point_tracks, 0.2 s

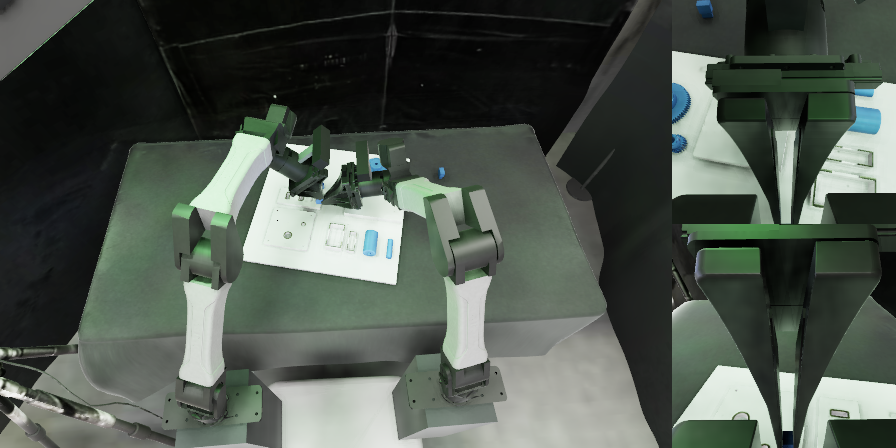R -24 -56 971, -98 11 17, 0 -86 52, 7. L -42 -69 952, 72 36 60, 0 86 -51, 6. Camera 889, -2 -51 -86
0: (375.4, 194.9, 0.951)
1: (326.1, 205.4, 0.964)
2: (326.2, 196.3, 0.978)
10: (277.8, 173.2, 0.880)
11: (318.2, 199.6, 0.946)
12: (318.4, 190.7, 0.959)

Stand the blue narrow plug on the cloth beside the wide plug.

0: (375.4, 194.9, 0.951)
1: (326.1, 204.2, 0.966)
2: (326.2, 197.4, 0.976)
10: (277.8, 173.3, 0.880)
11: (318.1, 202.9, 0.941)
12: (318.5, 187.6, 0.964)
